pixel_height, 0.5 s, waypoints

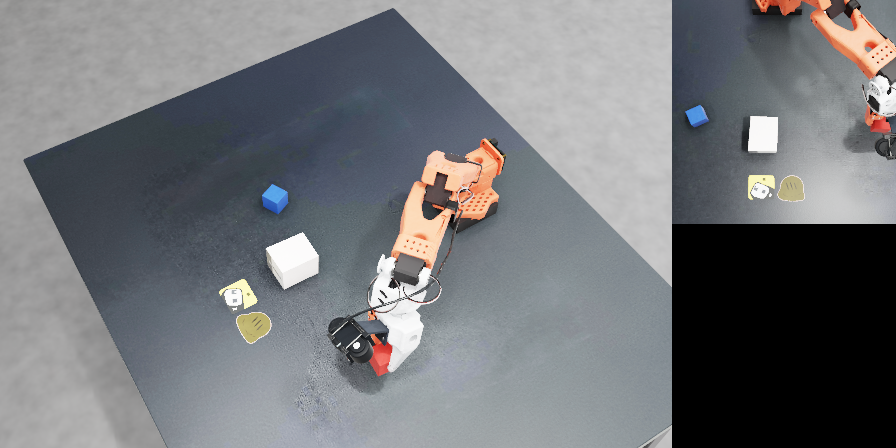R 65 998 504, -12 95 -29, 53 -19 -82, 30. Camera 1049, 0 81 59, 100 0 0

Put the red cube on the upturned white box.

R369342066498508501470
